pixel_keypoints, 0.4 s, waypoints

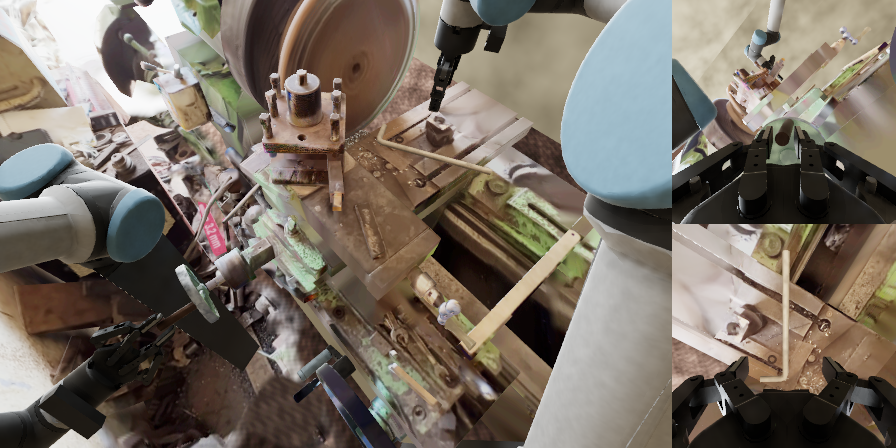R 222 -277 693, 1 55 84, -38 78 -51, 85. L -324 192 588, 74 -63 22, 55 76 33, 26. Camera 603, 0 -55 -84

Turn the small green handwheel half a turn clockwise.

R619224500607288502597332497 L267730501335671509318649500
